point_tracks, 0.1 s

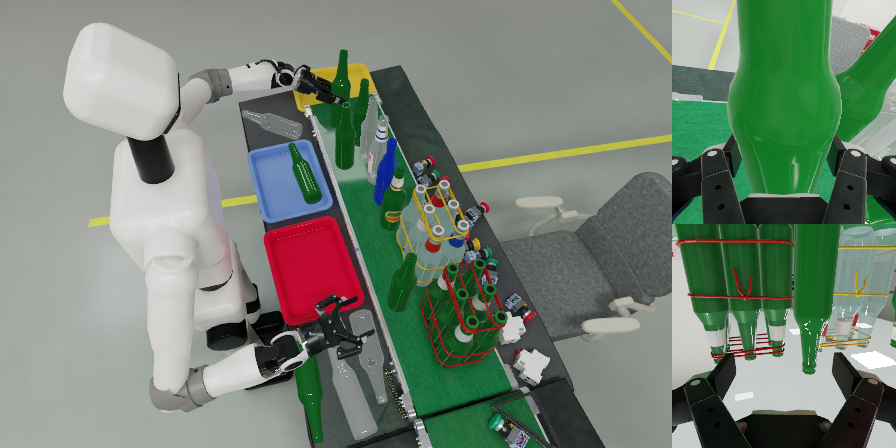R 72 216 1035, 91 -34 23, -41 -76 49, 88. L 23 -437 1493, 91 27 31, 6 64 -76, 67. Camera 1215, 0 -55 -84
0: (320.1, 334.3, 1.008)
1: (376.4, 334.3, 1.008)
2: (356.3, 295.2, 1.062)
10: (310.3, 84.7, 1.456)
11: (343.6, 102.9, 1.460)
12: (341.7, 92.3, 1.526)

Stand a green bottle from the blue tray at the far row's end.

0: (320.1, 334.3, 1.008)
1: (376.5, 334.3, 1.009)
2: (356.3, 295.0, 1.062)
10: (313.8, 83.7, 1.459)
11: (346.7, 98.5, 1.481)
12: (345.6, 92.0, 1.513)
